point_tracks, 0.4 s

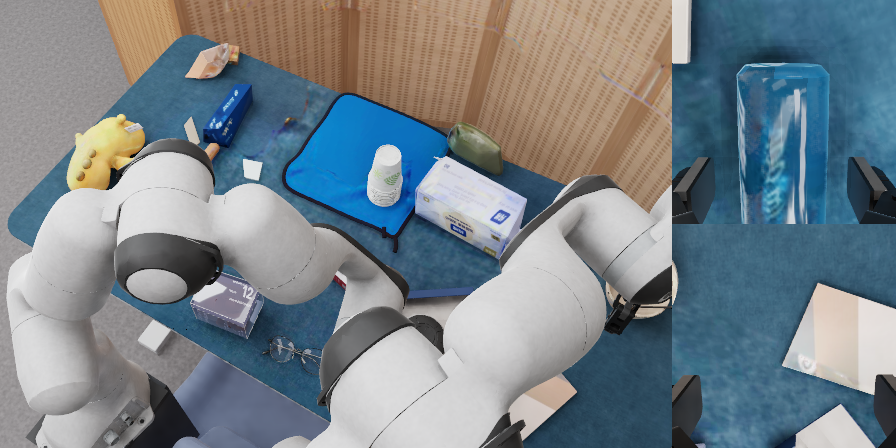R 453 129 1119, 1 51 86, -55 72 -42, 85. L 127 331 1303, 0 51 86, -77 55 -32, 66. Camera 1319, 0 -50 -86
0: (648.2, 270.7, 1.016)
1: (632.8, 280.3, 1.141)
2: (608.0, 331.2, 1.097)
10: (410.5, 382.2, 1.200)
11: (387.1, 417.2, 1.290)
12: (421.4, 388.2, 1.317)

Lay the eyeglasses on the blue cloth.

0: (648.2, 270.6, 1.016)
1: (632.7, 280.2, 1.141)
2: (608.0, 331.1, 1.097)
10: (410.0, 369.8, 1.146)
11: (385.3, 406.7, 1.236)
12: (417.0, 372.5, 1.267)
